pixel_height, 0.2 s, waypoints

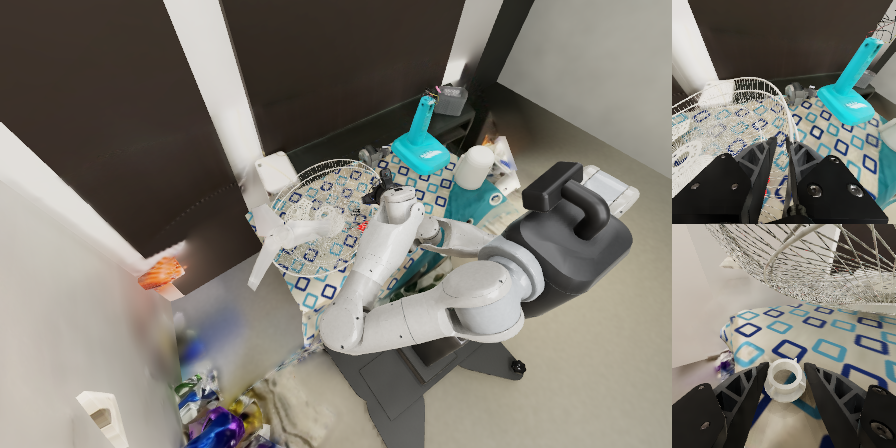R 84 968 474, -88 42 -19, -22 -1 98, 41. L 141 775 636, -7 61 79, 97 -13 19, 11. Camera 996, 0 84 54, 100 0 0

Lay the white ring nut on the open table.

R363257032500501499459 L380189221500500500489
